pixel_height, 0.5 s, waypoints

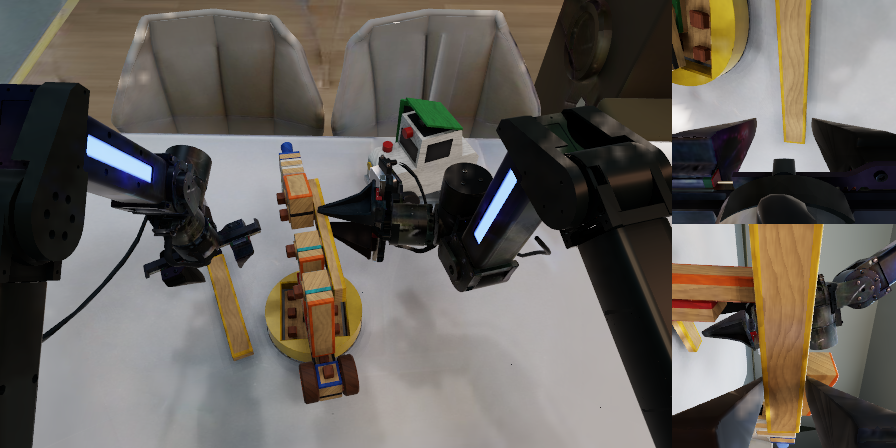R -13 522 446, -100 0 7, 0 -100 0, 31. L -179 642 446, 12 97 21, -93 19 -32, 56. Camera 702, 0 76 64, 100 0 0

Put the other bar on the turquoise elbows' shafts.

R326220180500500500469 L220271048495497520501
